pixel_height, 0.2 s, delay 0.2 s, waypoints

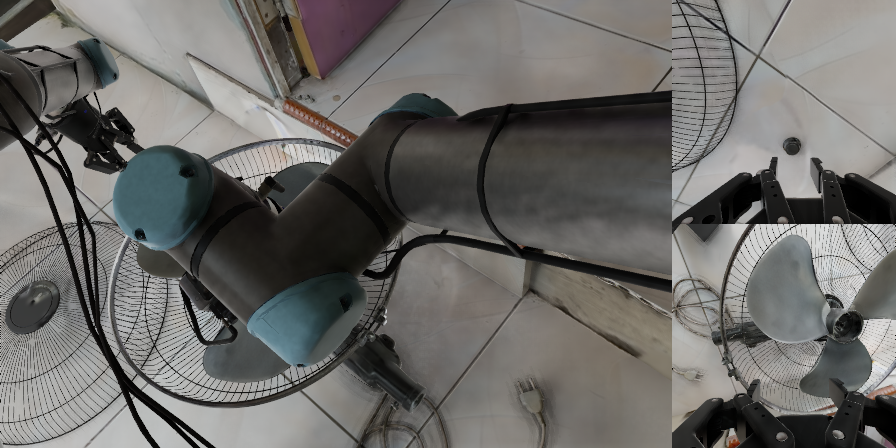R -161 587 340, 11 94 34, -61 -20 76, 83. L -578 785 716, 38 92 -5, 13 0 99, 44. Camera 873, -18 82 54, 98 21 0

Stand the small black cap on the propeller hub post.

R409298338514505515501 L167178028504499529501
